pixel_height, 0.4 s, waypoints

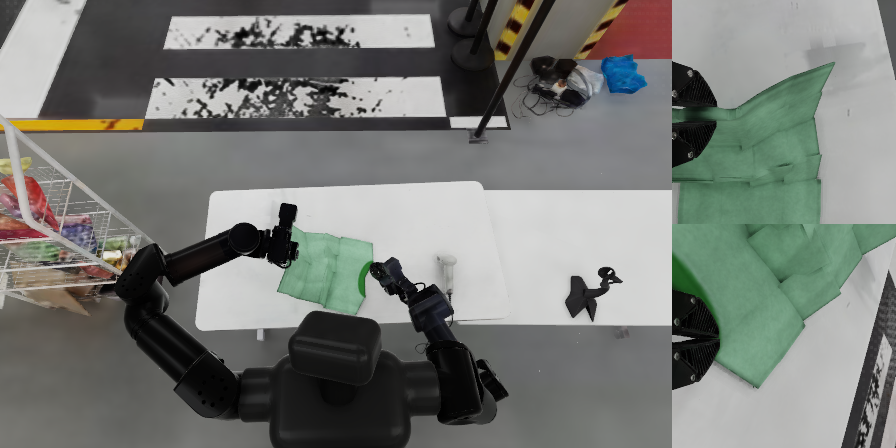R 131 1358 423, -44 65 62, 81 0 59, 0. L -169 1131 399, 0 98 22, 98 4 -17, 12. Camera 1405, -1 91 41, 100 1 0

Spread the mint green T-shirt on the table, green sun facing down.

R374267047500500500500 L280259241498497495488
